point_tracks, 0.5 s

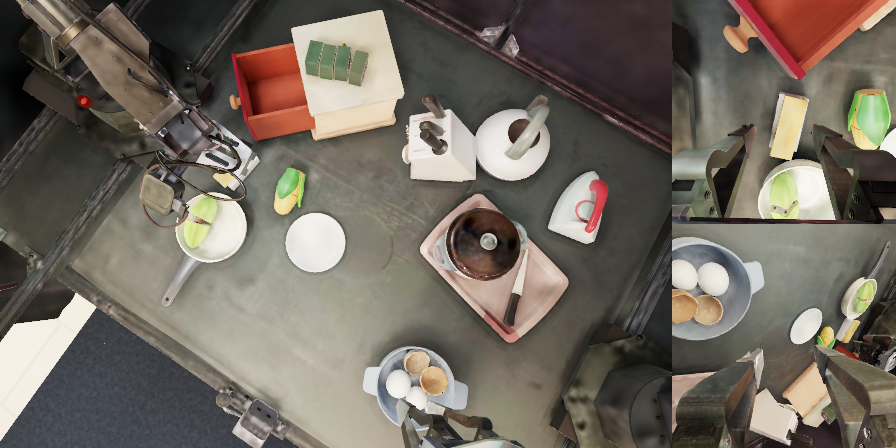R 98 221 510, -48 -17 86, -81 -29 -51, 41. L -173 -113 687, 8 9 99, 88 46 -11, 53. Camera 726, 0 -17 -99
0: (500.4, 479.2, 0.407)
1: (436.2, 412.2, 0.526)
2: (399.4, 408.8, 0.495)
10: (198.0, 130.4, 0.568)
11: (247.4, 163.2, 0.683)
12: (208.5, 143.2, 0.691)

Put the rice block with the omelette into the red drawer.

0: (500.5, 479.1, 0.407)
1: (436.6, 412.2, 0.526)
2: (399.3, 408.8, 0.495)
10: (204.4, 133.1, 0.571)
11: (248.8, 170.0, 0.686)
12: (214.6, 142.6, 0.694)
